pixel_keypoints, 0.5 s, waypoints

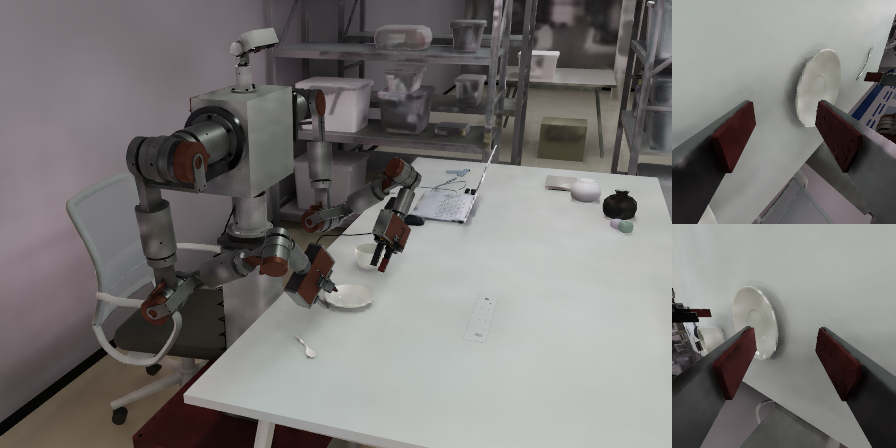R -22 203 1814, 41 57 71, -44 81 -39, 49. L 133 127 2031, -38 90 -20, -47 -37 -80, 50. Camera 889, 0 -94 -34

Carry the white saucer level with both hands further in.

R473573516497590515487617519 L552515496533560496541571492
